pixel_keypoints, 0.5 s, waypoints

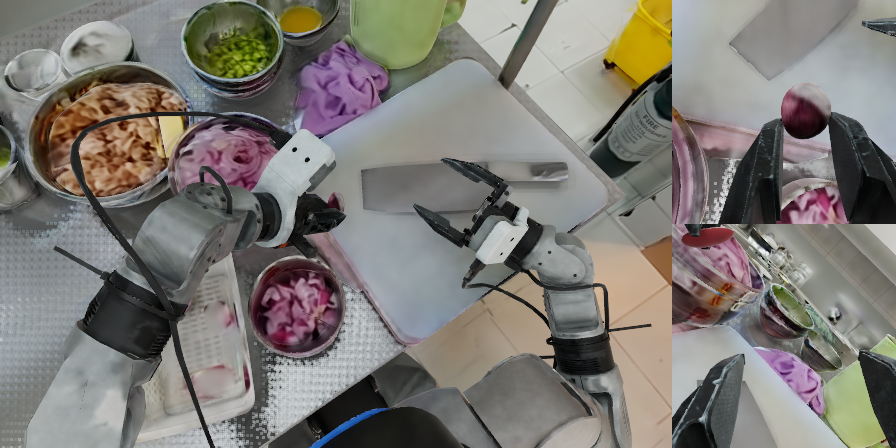R 121 -46 525, -84 -52 15, 43 -81 -40, 62. L -7 -14 513, 61 -6 79, 67 58 -47, 22. Camera 618, 0 -37 -93

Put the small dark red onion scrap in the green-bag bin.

R677533510572506500605419492 L445459527528463516508440511
